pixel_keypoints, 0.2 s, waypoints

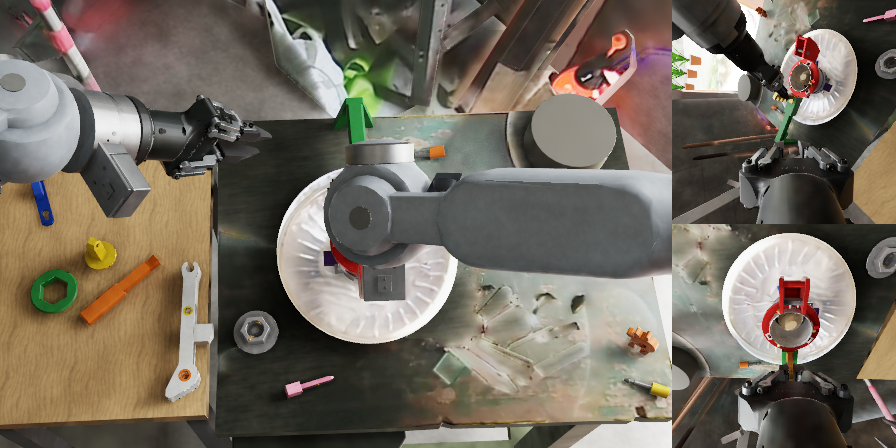R 34 -38 974, -3 -10 99, -100 4 -3, 8. L -87 -90 909, 61 -2 79, -60 63 49, 24. Camera 959, 0 -44 -90

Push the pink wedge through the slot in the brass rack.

R536463501537454501520454501 L341371500413398499433362501
